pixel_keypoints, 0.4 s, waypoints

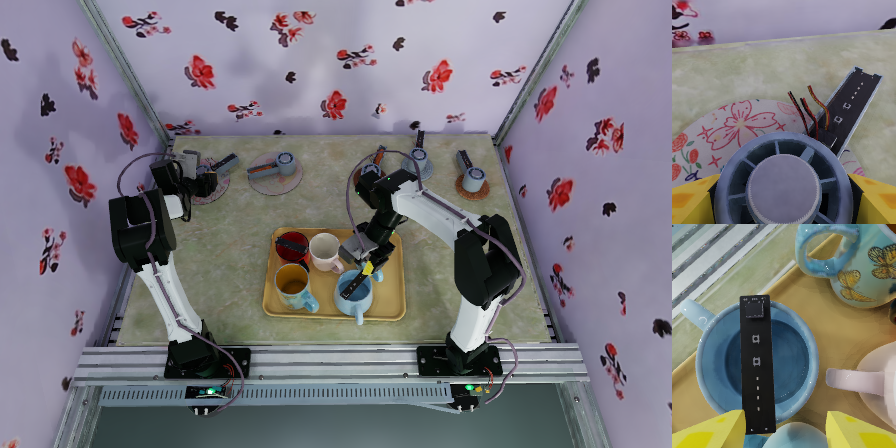R 57 97 901, -39 76 51, -71 -60 36, 40. L -411 -152 1135, 13 -50 86, 99 12 -8, 59. Camera 960, 1 -51 -86

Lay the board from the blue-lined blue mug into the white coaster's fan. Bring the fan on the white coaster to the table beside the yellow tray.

R548508491536578485514553487 L344443493369416491357414487
